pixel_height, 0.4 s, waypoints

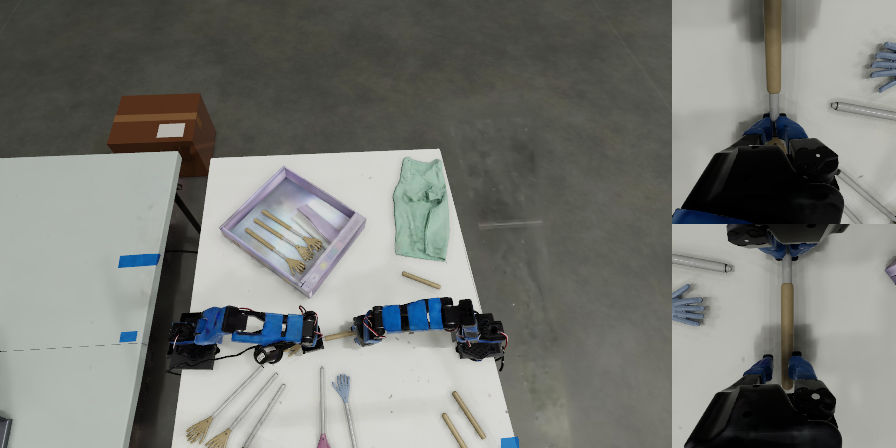R 62 874 169, -21 98 0, -19 -4 98, 22. L -47 886 141, -1 100 0, 21 0 -98, 8. Camera 911, 1 88 47, 100 -1 0

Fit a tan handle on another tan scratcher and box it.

R359332042500501501503 L312346025500500500492
